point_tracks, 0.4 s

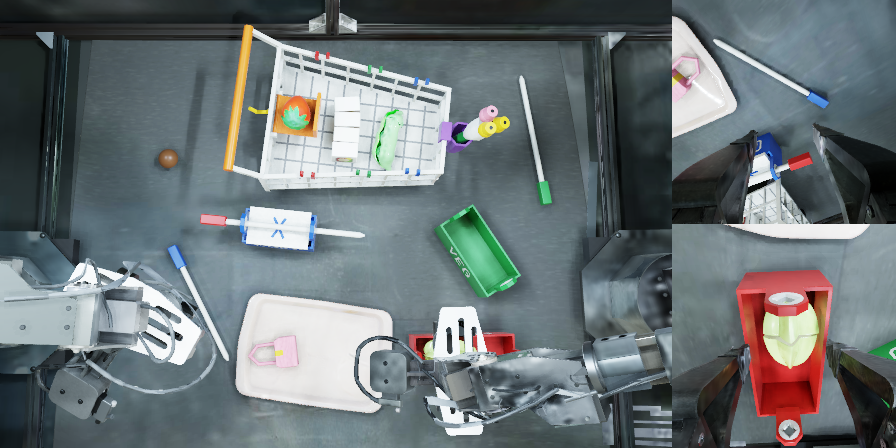R 156 189 776, -2 14 99, -1 -99 14, 57. L -210 100 692, 0 12 99, -88 -47 6, 43. Camera 862, 1 -14 -99
0: (470.8, 371.3, 0.657)
1: (449.8, 389.4, 0.771)
2: (447.8, 332.7, 0.781)
10: (130.0, 307.7, 0.573)
11: (143.5, 292.7, 0.694)
12: (187.6, 317.0, 0.690)

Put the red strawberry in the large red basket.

0: (477.0, 375.0, 0.630)
1: (455.4, 392.0, 0.744)
2: (453.3, 334.0, 0.754)
10: (178.5, 338.5, 0.591)
11: (192.4, 307.1, 0.714)
12: (231.1, 352.1, 0.705)
